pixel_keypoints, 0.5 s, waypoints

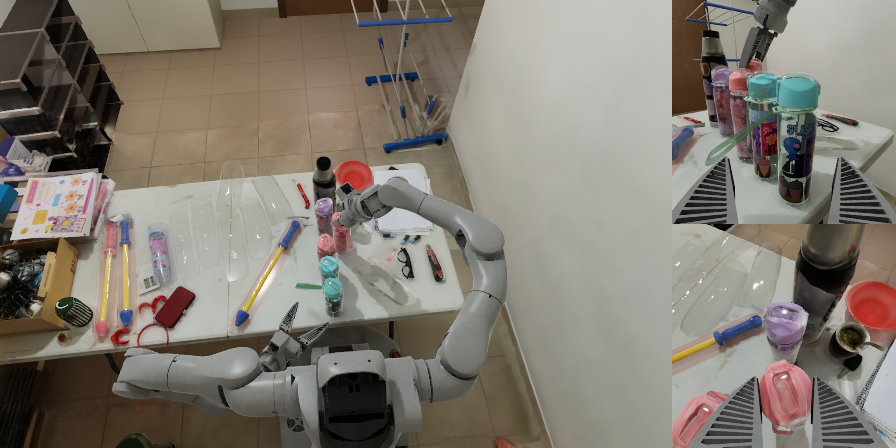R 17 -17 1476, -29 14 95, 79 -52 32, 59. L -82 306 1382, 54 -55 63, 83 47 -31, 115. Camera 1472, -1 -54 -84

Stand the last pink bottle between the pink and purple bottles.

R499489508483504509497490507 L454674500493652499459619501
